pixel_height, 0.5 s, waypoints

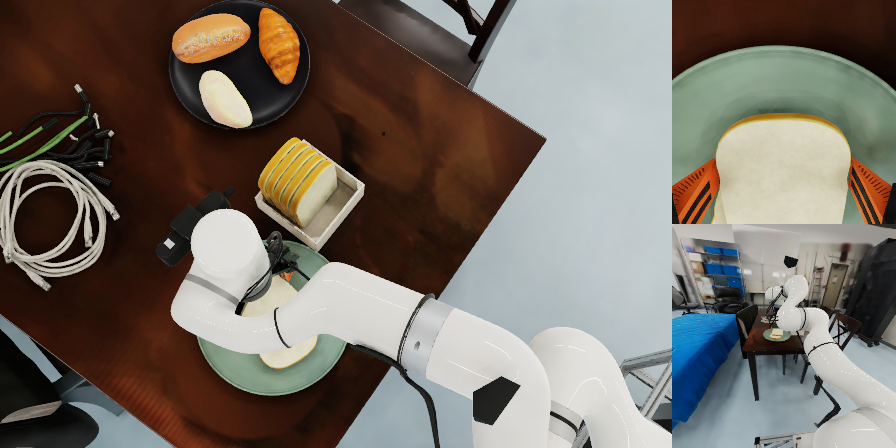R -129 1407 224, 3 100 -3, 66 0 75, 108. Camera 1429, 0 97 25, 100 0 0

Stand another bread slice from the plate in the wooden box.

R261300022500500501488
